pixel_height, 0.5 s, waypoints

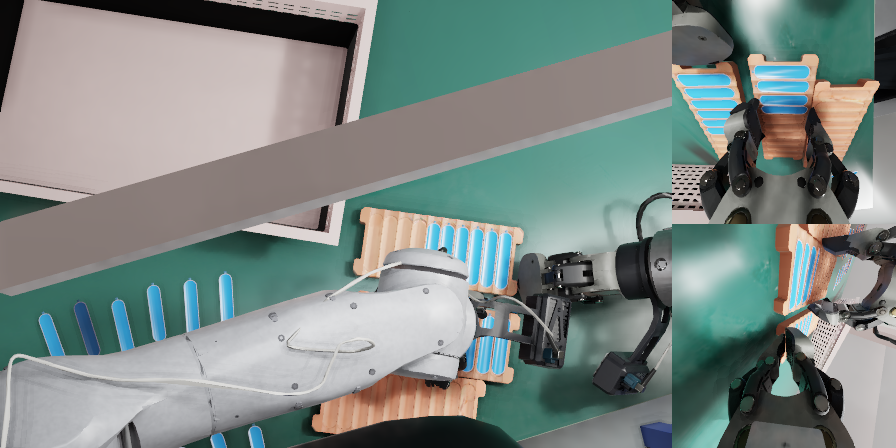R 200 1165 119, -81 58 -6, -58 -81 -4, 0. L 123 1161 60, 22 97 -3, -14 0 -99, 58. Camera 1186, 0 99 16, 100 0 0

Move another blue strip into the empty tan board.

R525285021500500500500 L451332038500500500505
